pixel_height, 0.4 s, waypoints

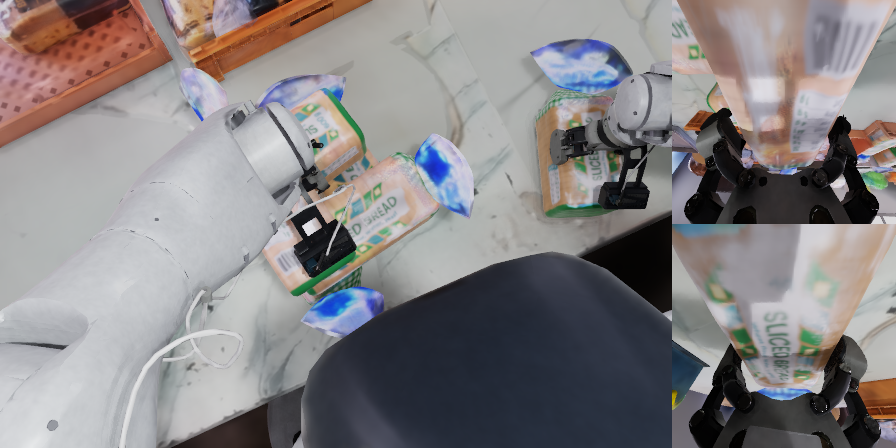R 439 987 298, 0 100 1, -100 0 -3, 114. L -81 774 166, -1 100 5, -83 2 -56, 118. Camera 1072, 0 99 17, 100 0 0

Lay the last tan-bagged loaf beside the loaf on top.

R586151092500500500465 L277200300500500500502
